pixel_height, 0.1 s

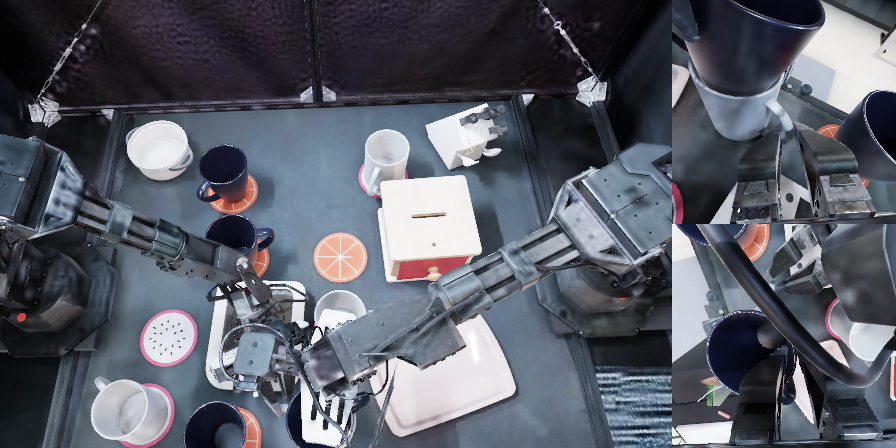R -28 687 99, -17 99 0, 16 3 99, 8. L -92 776 84, 33 46 -82, -84 -24 -48, 7. Camera 839, -1 89 45, 100 2 0

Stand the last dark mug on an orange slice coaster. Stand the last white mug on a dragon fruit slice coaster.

R323388155500500500492 L283407063500500500493
